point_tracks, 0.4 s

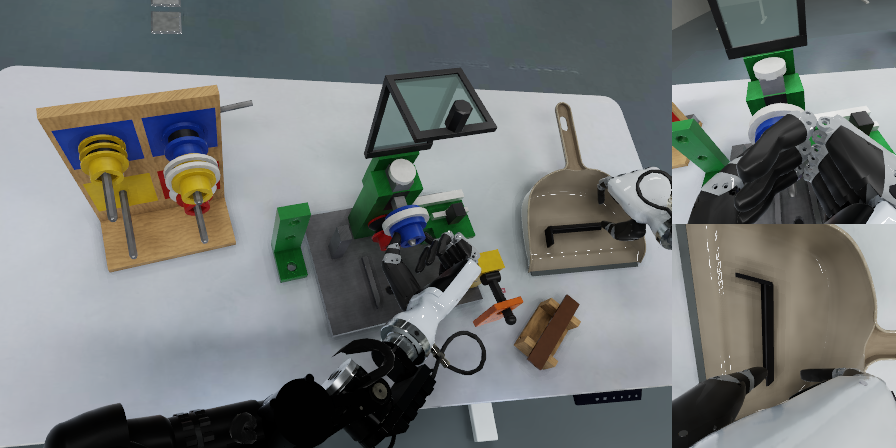R 466 -21 873, -25 16 96, -11 -98 13, 29, tips -33 98 196, -38 152 215, -44 110 161, -64 116 153, -85 122 146. L 105 19 685, -29 -63 72, 94 -3 35, 34, tips 40 104 193, 43 173 206, 46 120 151, 68 124 144, 89 128 137. Camera 762, 18 -40 -90
0: (662.5, 198.0, 0.758)
1: (605.2, 226.1, 0.870)
2: (600.0, 198.4, 0.876)
3: (-0.033, 0.098, 0.196)
4: (-0.038, 0.152, 0.215)
5: (-0.044, 0.110, 0.161)
6: (-0.064, 0.116, 0.153)
7: (-0.085, 0.122, 0.146)
10: (452.7, 302.8, 0.599)
11: (429.8, 237.3, 0.695)
12: (395.0, 238.7, 0.676)
13: (0.040, 0.104, 0.193)
14: (0.043, 0.173, 0.206)
15: (0.046, 0.120, 0.151)
16: (0.068, 0.124, 0.144)
17: (0.089, 0.128, 0.137)

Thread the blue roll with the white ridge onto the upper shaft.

0: (662.5, 198.0, 0.758)
1: (605.4, 227.0, 0.869)
2: (599.8, 197.6, 0.876)
10: (446.7, 288.0, 0.606)
11: (420.5, 225.2, 0.699)
12: (395.3, 226.0, 0.686)
